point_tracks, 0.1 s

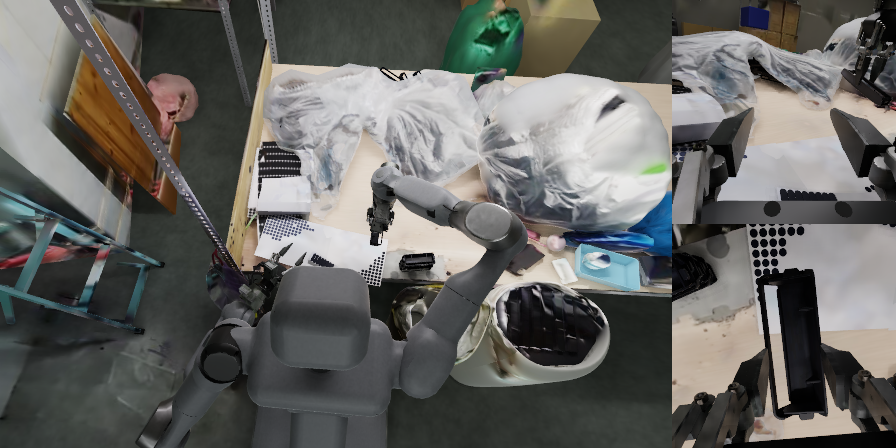R 152 12 1319, 1 43 90, -99 -15 8, 42. L -134 90 1268, 60 -71 37, 79 48 -38, 62. Camera 1342, 2 -46 -89
0: (381.3, 211.9, 1.211)
1: (386.5, 228.5, 1.317)
2: (369.4, 226.0, 1.322)
10: (274.7, 275.8, 1.224)
11: (306.6, 255.8, 1.253)
12: (288.9, 243.8, 1.284)

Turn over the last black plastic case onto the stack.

0: (382.9, 214.7, 1.208)
1: (387.5, 229.1, 1.316)
2: (373.2, 228.6, 1.319)
10: (267.1, 273.4, 1.231)
11: (298.6, 253.0, 1.261)
12: (280.6, 241.4, 1.291)
